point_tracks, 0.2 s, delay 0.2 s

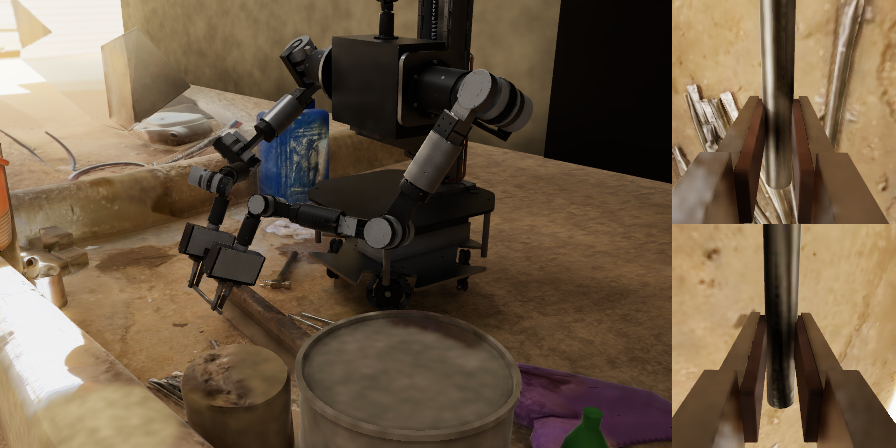R -404 170 1875, -32 94 5, -76 -23 -61, 10. L -314 216 1746, -39 91 14, 76 23 61, 10. Base. Camera 944, 0 -94 -34
0: (207.3, 244.0, 1.868)
1: (198.7, 284.7, 1.884)
2: (189.2, 282.9, 1.865)
10: (234.0, 264.8, 1.730)
11: (222.4, 306.6, 1.756)
12: (212.5, 304.9, 1.737)
base: (0.000, 0.000, 0.000)

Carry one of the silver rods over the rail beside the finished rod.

0: (207.2, 243.9, 1.868)
1: (197.1, 284.3, 1.881)
2: (190.8, 283.1, 1.869)
10: (234.1, 264.8, 1.730)
11: (220.7, 306.3, 1.752)
12: (214.2, 305.2, 1.740)
base: (0.008, -0.002, 0.000)
